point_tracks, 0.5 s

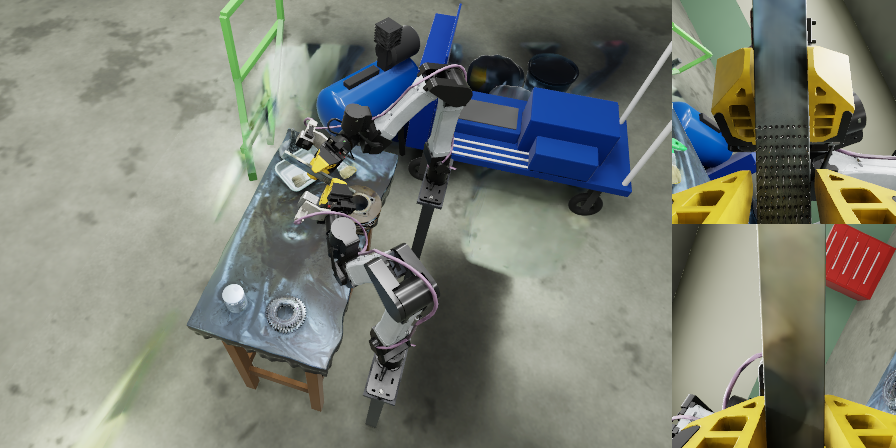R -56 -134 1203, -55 61 -58, -42 40 82, 26. L -8 -98 1208, -10 -90 42, 42 -42 -81, 32. Camera 1187, 0 -57 -82
0: (339.6, 147.1, 1.272)
1: (317.6, 167.0, 1.184)
2: (310.8, 175.7, 1.221)
10: (337.4, 228.4, 1.158)
11: (337.0, 180.9, 1.187)
12: (328.6, 190.6, 1.229)

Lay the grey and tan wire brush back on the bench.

0: (341.3, 142.5, 1.277)
1: (319.0, 166.8, 1.202)
2: (315.9, 170.3, 1.219)
10: (340.0, 242.1, 1.142)
11: (339.0, 190.2, 1.157)
12: (324.6, 206.7, 1.225)
